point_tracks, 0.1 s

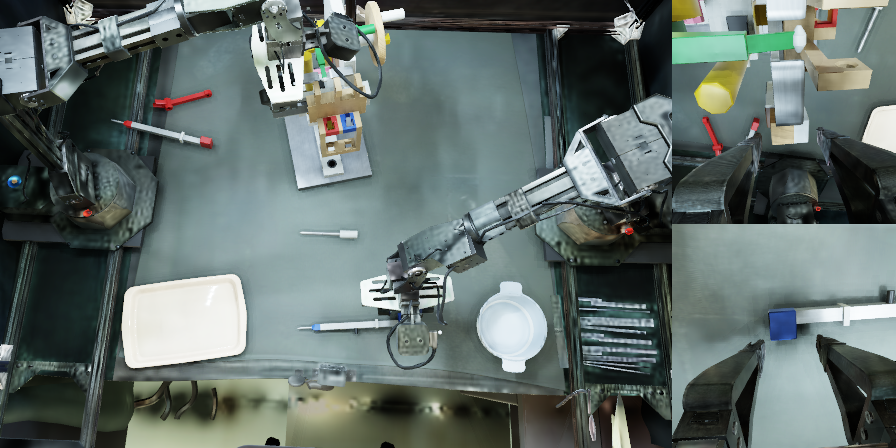R 119 156 934, 4 51 86, -100 5 2, 40. L -93 -202 795, -5 29 96, 20 94 -27, 43. Camera 972, -1 -27 -96
0: (406.6, 282.7, 0.831)
1: (418.0, 309.1, 0.933)
2: (385.0, 310.6, 0.935)
10: (270.0, 45.3, 0.680)
11: (279.2, 111.4, 0.786)
12: (272.6, 75.8, 0.804)

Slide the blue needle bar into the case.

0: (408.3, 285.6, 0.838)
1: (420.3, 311.1, 0.940)
2: (387.3, 312.8, 0.942)
10: (268.3, 37.7, 0.665)
11: (279.7, 105.8, 0.771)
12: (272.9, 69.6, 0.788)
